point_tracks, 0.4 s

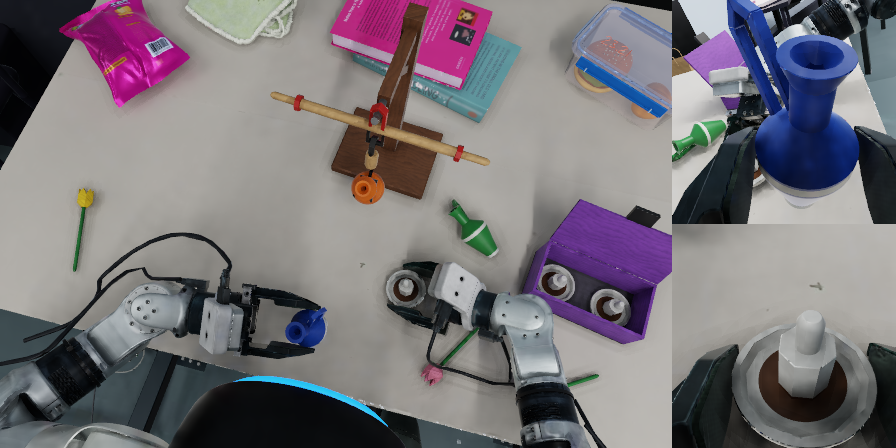R 94 90 691, -85 -18 49, 39 -85 35, 56. L -31 118 554, 99 14 1, -14 99 -5, 42. Camera 693, 0 -37 -93
0: (487.2, 310.4, 0.633)
1: (393.2, 311.9, 0.678)
2: (411.2, 264.1, 0.705)
10: (203.9, 312.9, 0.553)
11: (304.5, 354.7, 0.552)
12: (312.3, 300.5, 0.555)

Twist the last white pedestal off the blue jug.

0: (484.8, 310.3, 0.636)
1: (389.6, 317.8, 0.678)
2: (410.9, 260.1, 0.711)
10: (203.9, 312.9, 0.553)
11: (305.3, 348.5, 0.553)
12: (311.3, 306.6, 0.555)
